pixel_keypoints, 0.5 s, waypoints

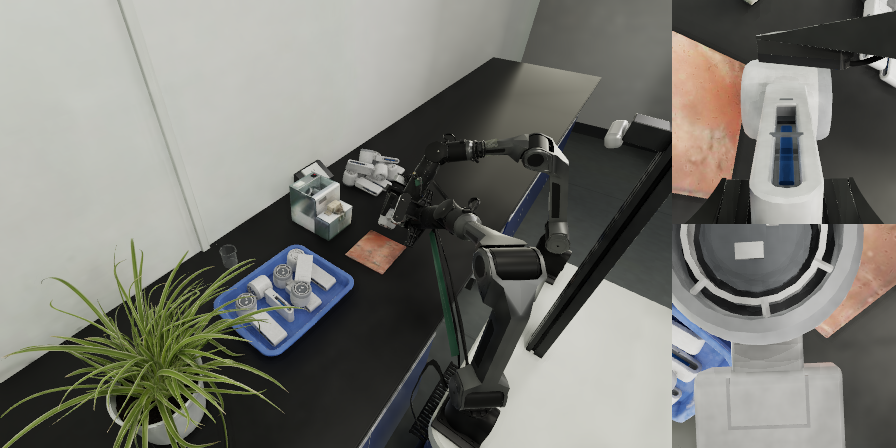R 188 -16 1109, -46 86 22, 87 40 28, 82. L 203 -14 1062, -29 0 96, 39 -91 12, 20. Camera 842, 0 -77 -64

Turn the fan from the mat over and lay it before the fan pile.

R583438502547480501577502503 L594492500574492500568495499
